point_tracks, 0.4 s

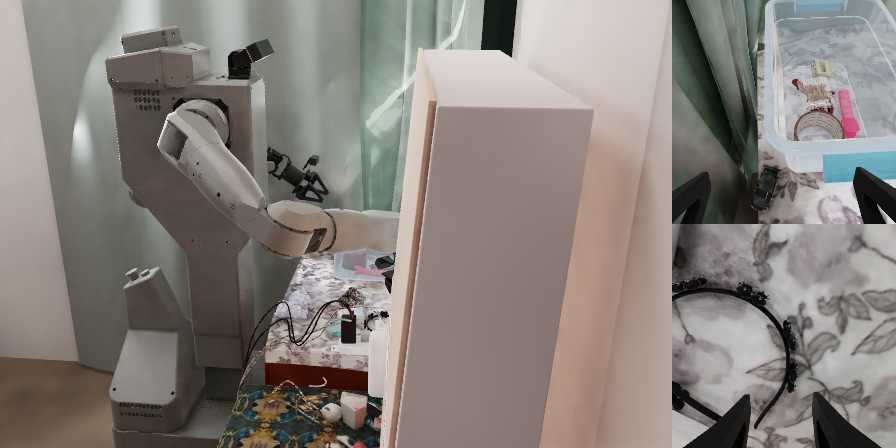R 183 216 1755, -1 94 34, 84 -18 51, 37. L -46 -97 2152, 83 56 3, -20 34 -92, 89. Camera 873, 0 -94 -34
0: (404.3, 262.3, 1.715)
1: (394.2, 304.8, 1.741)
2: (410.4, 299.8, 1.770)
10: (293.0, 175.7, 2.148)
11: (318.9, 200.5, 2.102)
12: (325.9, 190.7, 2.202)

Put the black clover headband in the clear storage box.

0: (405.2, 269.6, 1.728)
1: (395.3, 311.7, 1.754)
2: (411.8, 306.4, 1.784)
